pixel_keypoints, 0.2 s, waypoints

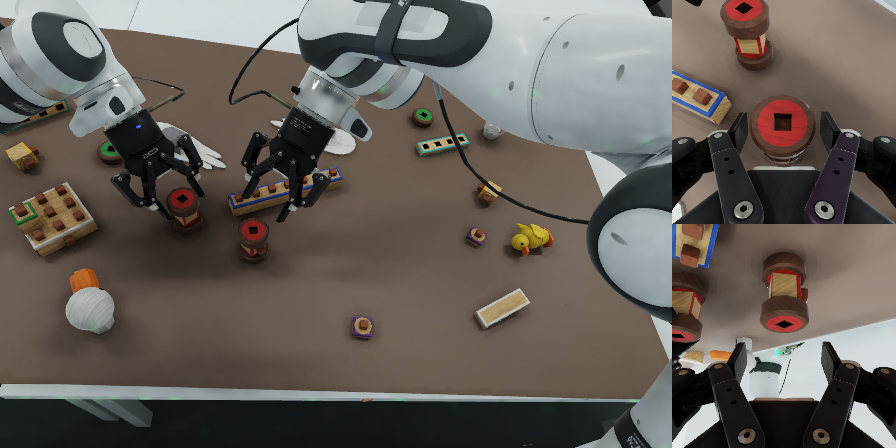R -116 -28 706, -51 83 22, 81 55 -19, 67. L -259 -32 748, 42 80 43, -63 60 -49, 67. Camera 714, 16 -52 -84

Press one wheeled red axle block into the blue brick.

R465378500407451501451498500 L306377498329490500367448496
